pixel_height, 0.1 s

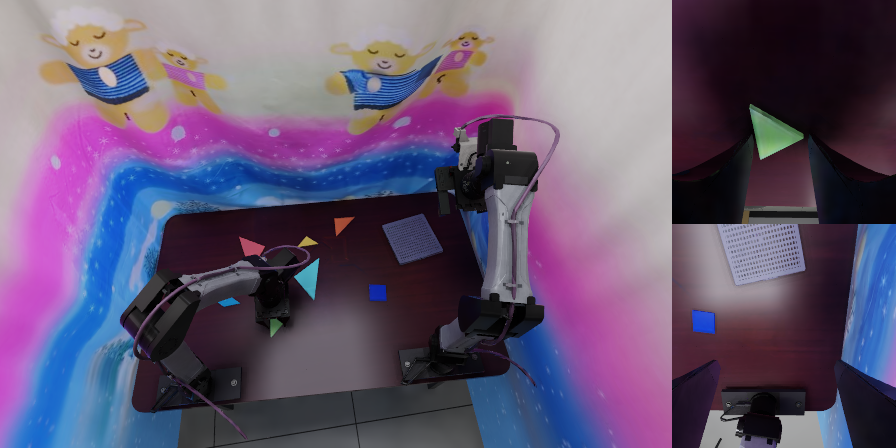R 271 684 464, -5 89 45, 100 0 10, 87. L -188 987 295, -1 100 -2, 99 1 13, 41. Camera 1000, -2 85 53, 100 2 0

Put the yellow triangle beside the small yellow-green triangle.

R460209316 L278315036508501494499
